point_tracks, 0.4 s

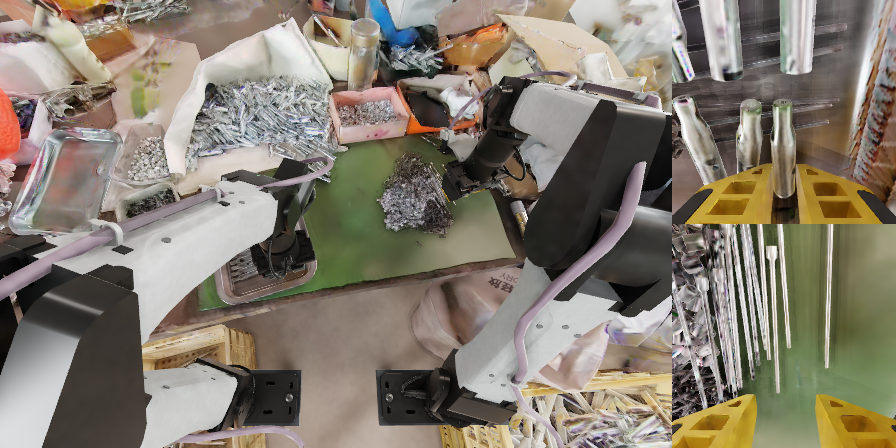R 269 -70 605, 0 40 92, 94 -32 13, 31. L -93 84 547, -2 47 88, 95 -26 16, 11. Camera 550, 0 -44 -90
0: (487.6, 157.8, 0.495)
1: (449.7, 195.4, 0.602)
2: (470.5, 188.3, 0.609)
10: (279.0, 241.6, 0.441)
11: (296.4, 264.8, 0.549)
12: (280.6, 269.3, 0.544)

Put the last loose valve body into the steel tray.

0: (488.0, 156.9, 0.494)
1: (452.2, 193.7, 0.602)
2: (468.7, 188.0, 0.608)
10: (279.1, 239.6, 0.437)
11: (296.2, 262.2, 0.547)
12: (282.4, 266.2, 0.542)
